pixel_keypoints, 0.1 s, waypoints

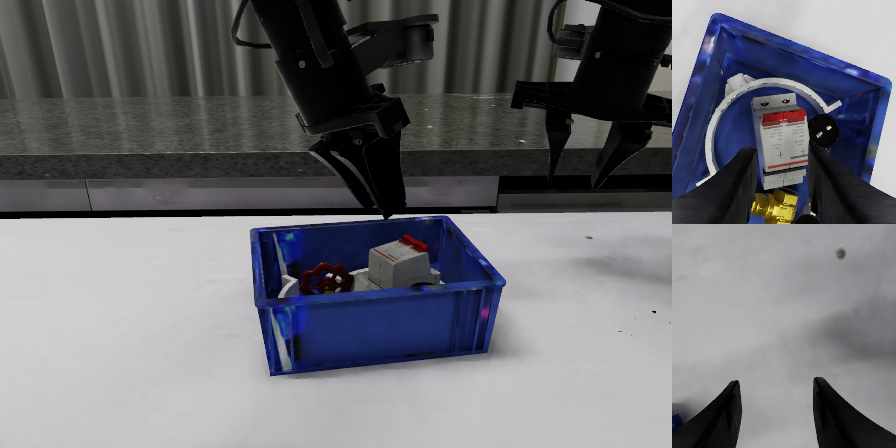R 239 -54 483, 0 74 67, 95 21 -24, 35. L 37 -26 406, 43 82 37, 41 19 -89, 27. Camera 252, -1 -92 -38

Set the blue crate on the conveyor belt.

R786245499712413499765427501 L430256597526423585513413573
